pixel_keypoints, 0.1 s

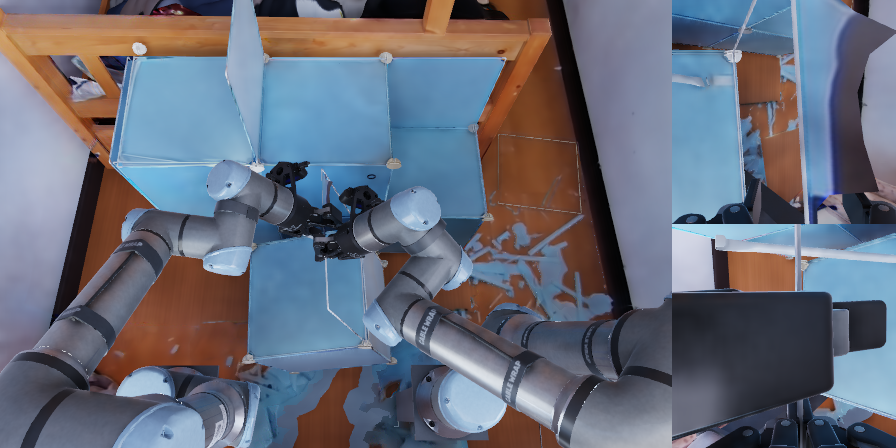R -34 69 1029, -57 31 76, 82 22 52, 4. L -14 14 1058, 58 30 76, 81 -25 -52, 59. Camera 1794, 0 -38 -93

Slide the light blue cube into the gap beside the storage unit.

R517523500481545502488549498 L459485502509503500479517503
